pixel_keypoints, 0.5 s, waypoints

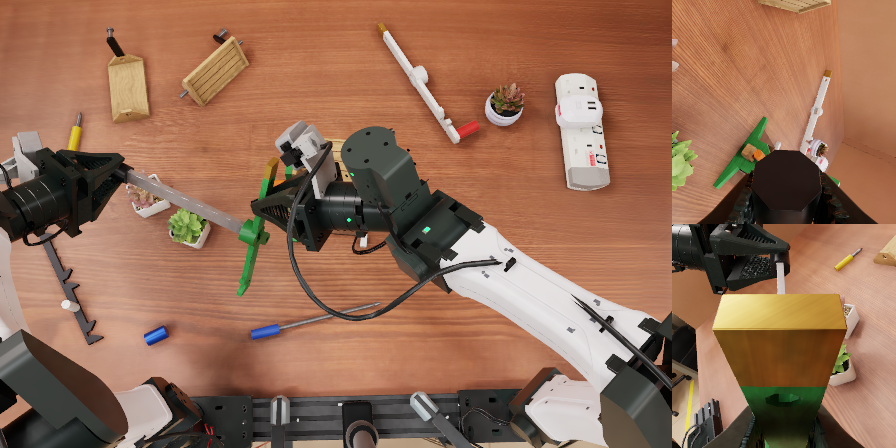R -88 -24 699, -90 -3 43, 37 -57 73, 20. L -294 -72 750, 55 -43 71, 28 -71 -65, 24. Camera 880, -1 -30 -95

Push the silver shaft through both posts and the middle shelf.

R514471504424476514431463493 L196475499280409506280426486
